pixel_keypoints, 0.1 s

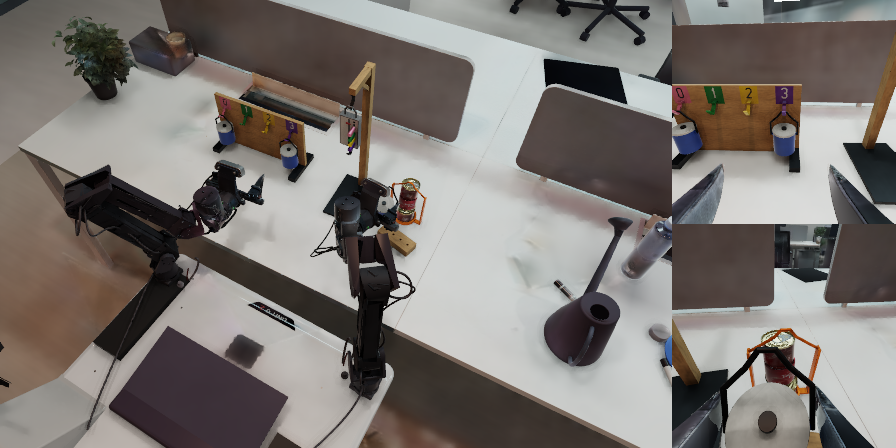R 134 -61 1343, 61 -47 64, 79 47 -40, 65. L -236 -137 1359, 41 -72 57, 91 33 -24, 74. Camera 1189, 0 -60 -80

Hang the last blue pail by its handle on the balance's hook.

R514491496532446481547457495 L390470500428432501400418499
